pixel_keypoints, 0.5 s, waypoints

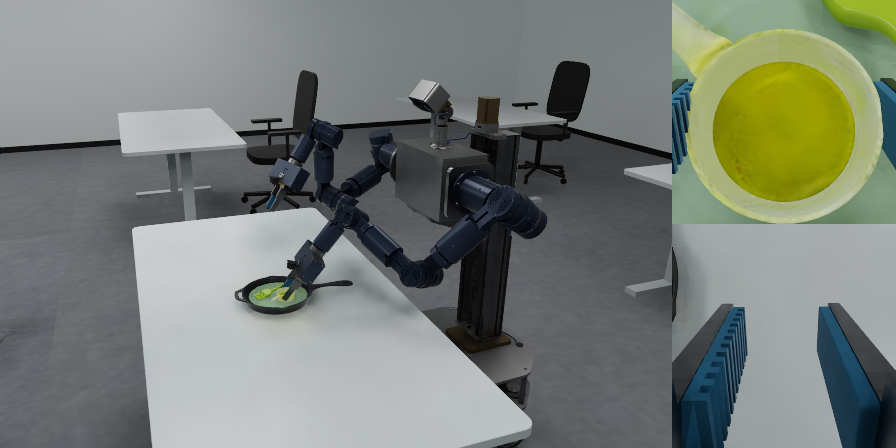R -218 -59 1991, -49 87 -2, -54 -29 79, 24. L -156 209 1829, -61 78 18, -16 -34 93, 56. Base. Head 0 48. Camera 859, 0 -94 -34

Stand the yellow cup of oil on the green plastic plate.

R453428500438475502434472498 L474555498450591503452611493 B500500500
